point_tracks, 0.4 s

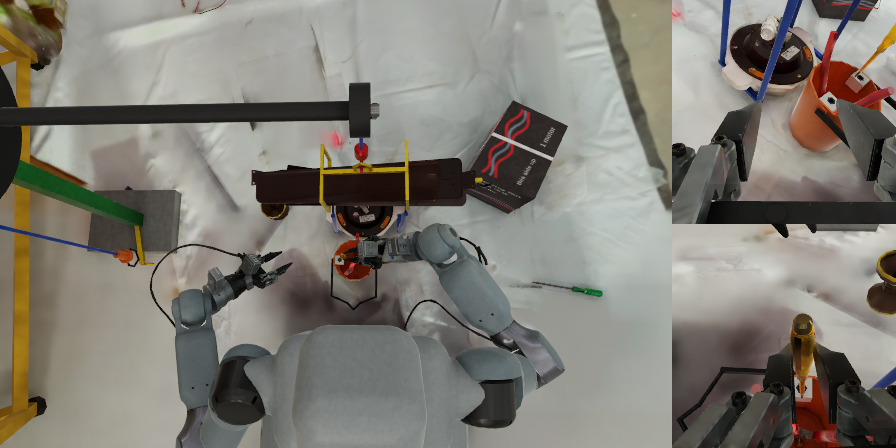R 28 93 1309, -75 15 64, -7 -99 15, 15. L -151 102 1342, 74 -39 54, 65 60 -46, 49. Camera 1591, -6 -19 -98
0: (379.8, 251.7, 1.232)
1: (346.1, 262.5, 1.307)
2: (345.2, 250.4, 1.312)
10: (249.6, 277.3, 1.276)
11: (291.5, 266.5, 1.326)
12: (277.4, 251.4, 1.358)

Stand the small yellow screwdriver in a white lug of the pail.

0: (372.8, 249.2, 1.245)
1: (338.4, 256.8, 1.317)
2: (338.3, 249.9, 1.321)
10: (249.7, 277.3, 1.276)
11: (291.7, 266.6, 1.325)
12: (277.3, 251.3, 1.358)
